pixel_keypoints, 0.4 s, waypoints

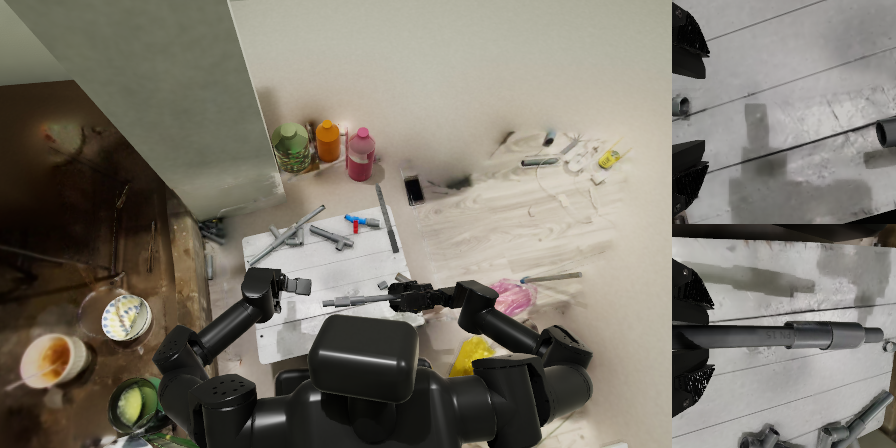R 188 246 1370, -58 15 80, -10 -99 12, 20. L -190 245 1392, 4 36 93, -10 93 -36, 54. Camera 1509, -1 -37 -93

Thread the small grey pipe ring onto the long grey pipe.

R582608501556614501555605500 L416604534422622538426595530
